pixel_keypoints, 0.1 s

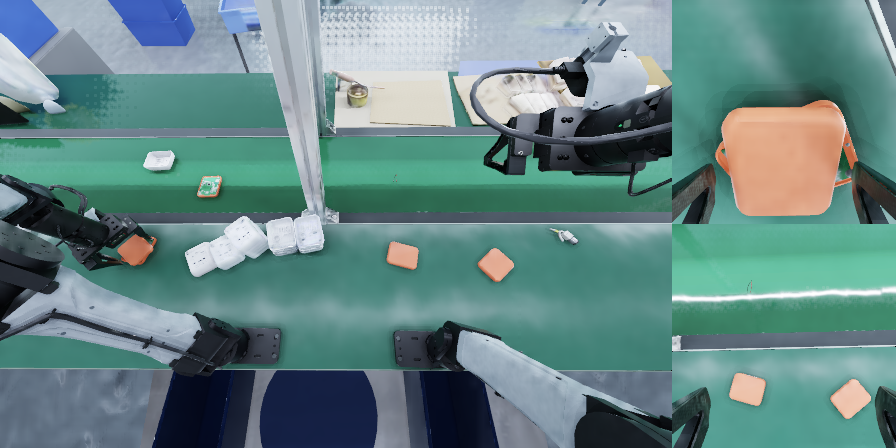R 278 -96 308, 0 -9 100, 100 1 0, 98. L -540 64 556, 3 43 90, 58 -74 34, 84. Camera 554, -1 -42 -91

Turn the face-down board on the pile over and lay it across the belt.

R807357500 L246509500308522489286551512
